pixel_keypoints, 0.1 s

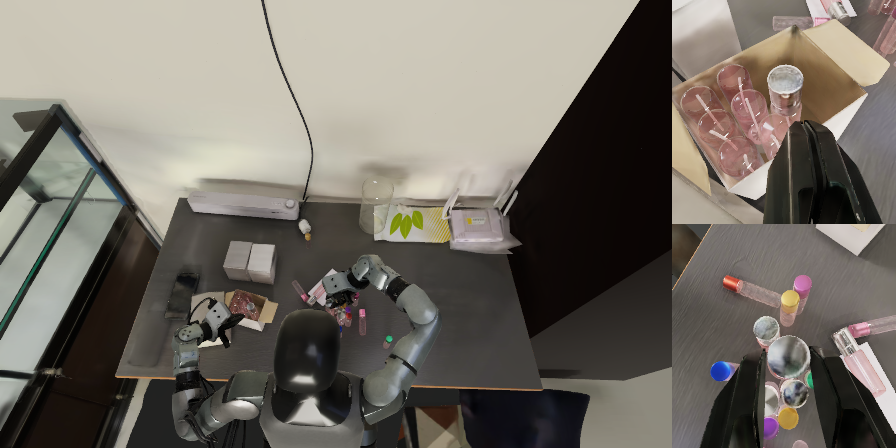R -14 219 998, -59 64 48, -40 -76 52, 22. L -277 272 1036, 66 -14 74, 62 67 -42, 0. Camera 1103, 1 -56 -83

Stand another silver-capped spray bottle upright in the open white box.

R521574482496618485492603480 L368662502408645502404637503
